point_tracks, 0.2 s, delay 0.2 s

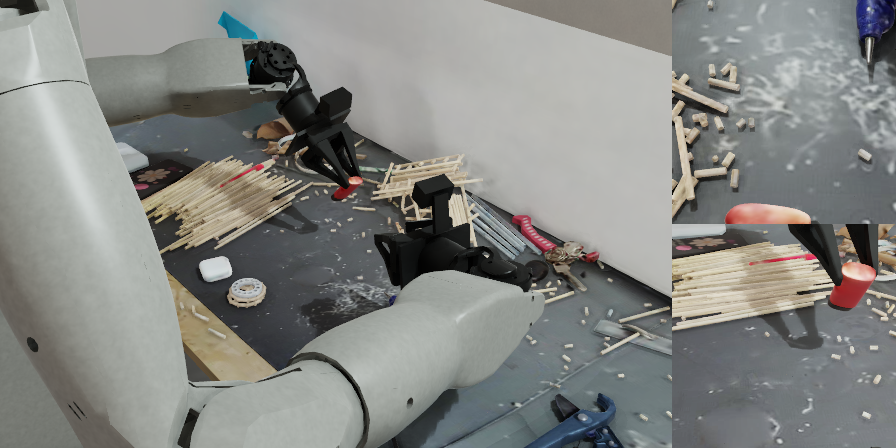R 78 15 1110, -50 -31 81, 86 -27 43, 46. L 21 -69 1285, 56 81 -16, -76 43 -48, 23. Camera 703, 0 -87 -49
0: (452.3, 268.5, 1.013)
1: (374.7, 242.8, 1.095)
2: (416.8, 228.9, 1.124)
10: (305.5, 115.1, 1.305)
11: (338.8, 183.9, 1.275)
12: (360.5, 172.3, 1.296)

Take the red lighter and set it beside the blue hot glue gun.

0: (426.2, 279.9, 1.055)
1: (357.3, 234.1, 1.128)
2: (400.4, 223.7, 1.155)
10: (291.7, 122.7, 1.290)
11: (335.6, 176.4, 1.233)
12: (353.2, 167.3, 1.253)
